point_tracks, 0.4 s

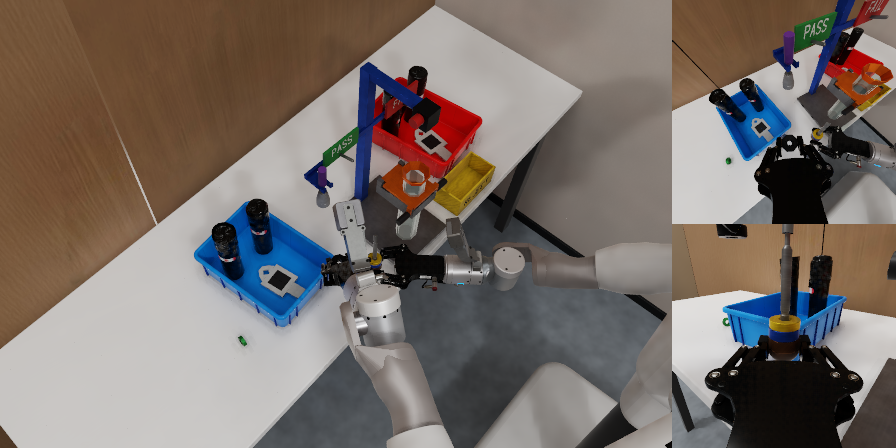R 75 82 1264, -100 -3 3, 4 -84 55, 30. L 6 66 1144, -23 -25 94, 96 -25 16, 29. Camera 1183, 0 -55 -84
0: (434.7, 267.6, 1.261)
1: (373.7, 276.4, 1.251)
2: (374.0, 254.5, 1.278)
10: (356.7, 283.7, 1.031)
11: (352.6, 257.4, 1.148)
12: (326.4, 264.4, 1.140)

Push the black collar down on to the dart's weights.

0: (434.7, 267.8, 1.261)
1: (373.8, 269.9, 1.259)
2: (373.9, 261.1, 1.270)
10: (375.7, 275.3, 1.026)
11: (366.7, 250.5, 1.140)
12: (355.7, 252.5, 1.138)
